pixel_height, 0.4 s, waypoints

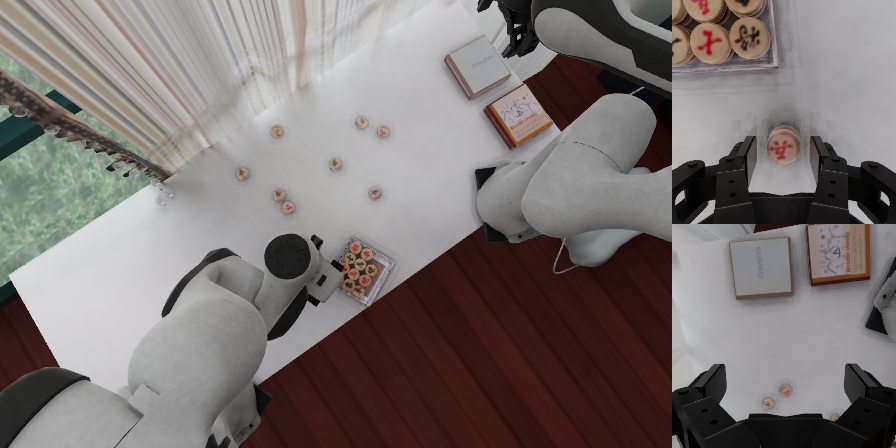R 279 749 434, -1 100 0, 43 0 -90, 85. L -67 1026 42, 0 100 0, -58 0 -81, 40. Camera 1061, 1 99 13, 100 -1 0

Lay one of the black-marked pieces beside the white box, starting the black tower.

R496030312 L265209052500500500502
